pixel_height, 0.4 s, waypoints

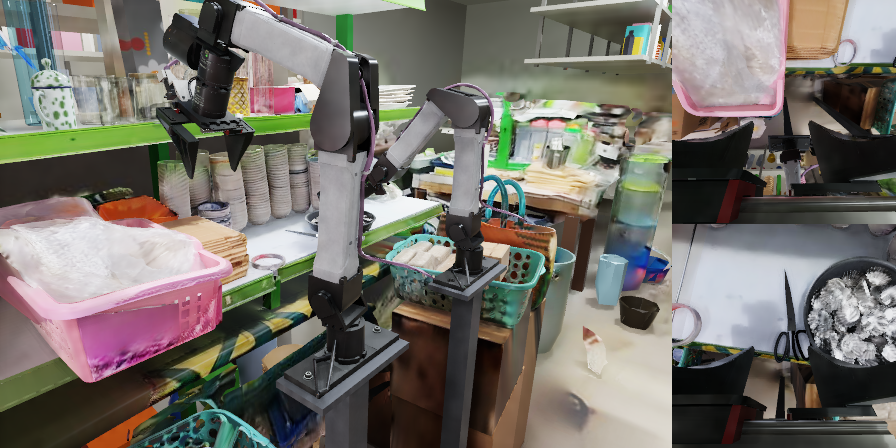R -14 374 1216, -69 59 43, 53 0 85, 87. L -223 134 787, -34 89 30, 65 -1 76, 87. Camera 434, 0 29 96, 100 0 0

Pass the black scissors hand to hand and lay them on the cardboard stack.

R327225056501496501501 L211166301500500500500
